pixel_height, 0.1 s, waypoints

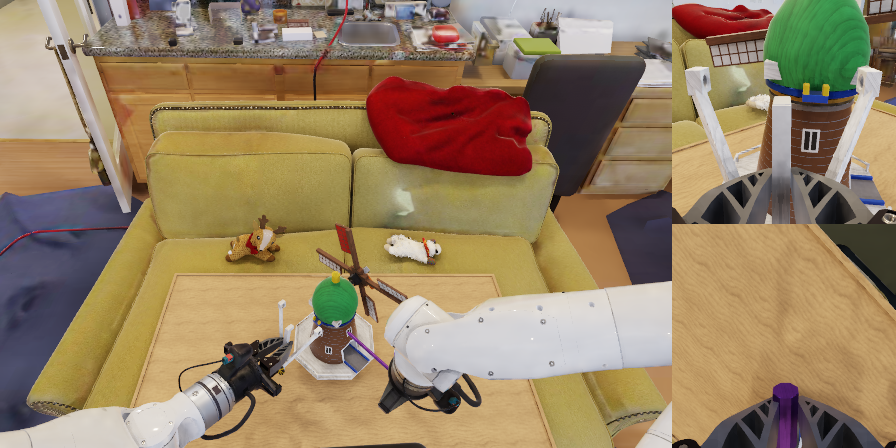R 138 752 400, 5 95 30, -69 25 -68, 12. L -90 800 502, 66 20 73, 75 -4 -66, 9. Camera 979, 1 68 74, 100 -2 0

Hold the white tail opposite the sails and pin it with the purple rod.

R405380228500500499488 L292343182504504500491
